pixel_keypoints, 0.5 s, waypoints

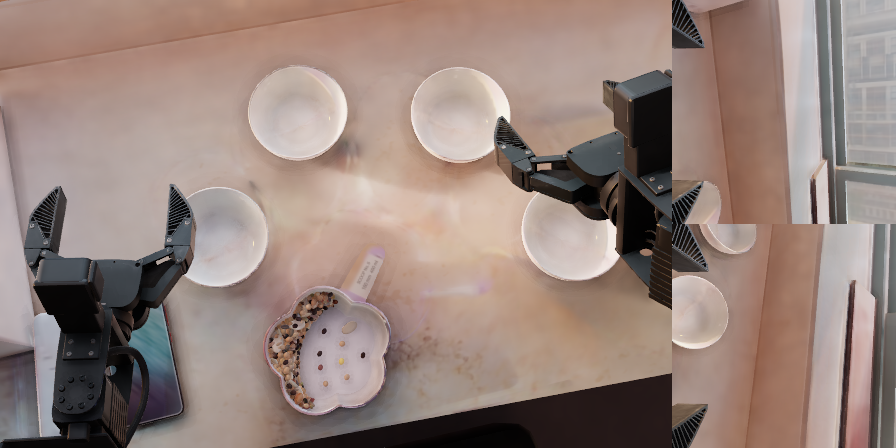R 215 -127 839, -29 -60 74, 94 -33 9, 108. L -217 -47 839, -3 -86 52, 100 -2 2, 108. Camera 998, 0 -22 -98

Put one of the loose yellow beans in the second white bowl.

R738472492648415513707377504 L208600476
